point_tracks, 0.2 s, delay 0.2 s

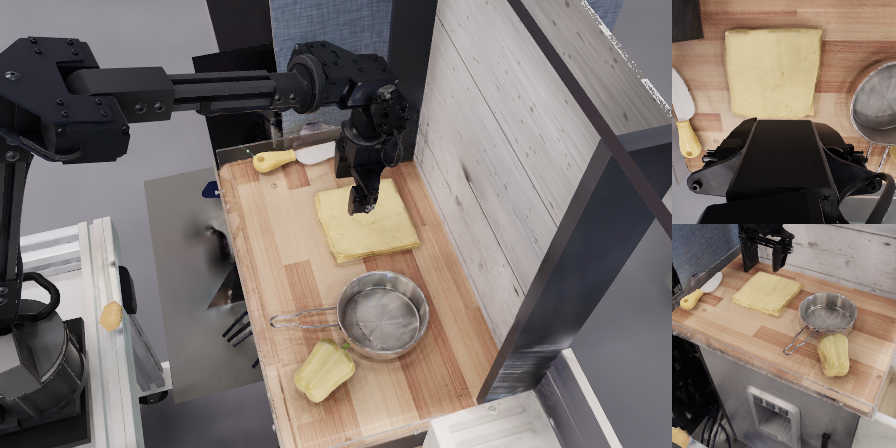R 17 -40 729, -11 54 83, 27 82 -50, 47. Camera 673, 0 -58 -82
0: (367.7, 112.6, 0.629)
1: (343.2, 163.6, 0.746)
2: (360.4, 212.1, 0.712)

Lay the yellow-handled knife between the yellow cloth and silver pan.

0: (308.6, 102.7, 0.669)
1: (298.8, 144.8, 0.788)
2: (310.1, 184.6, 0.765)
